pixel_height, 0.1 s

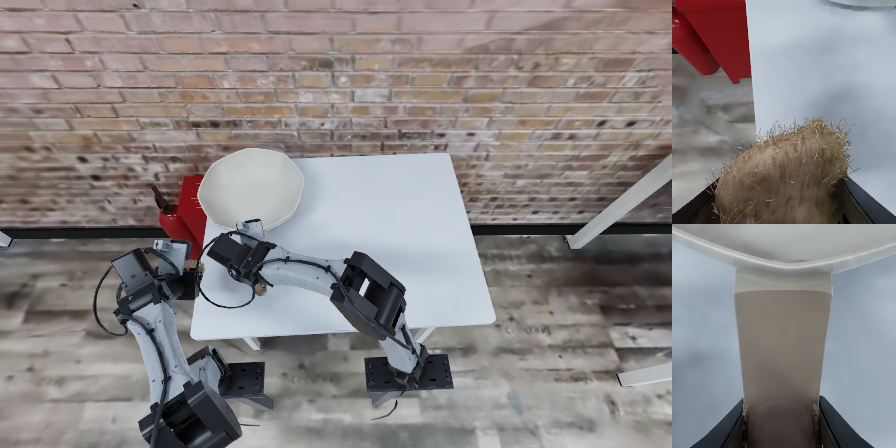R -198 853 407, -16 80 57, 97 1 25, 31. L -354 825 341, 3 79 61, 100 -1 -4, 49. Camera 950, 1 86 51, 100 -1 0

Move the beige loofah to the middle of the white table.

R259255094504502498484 L189275125500500500485
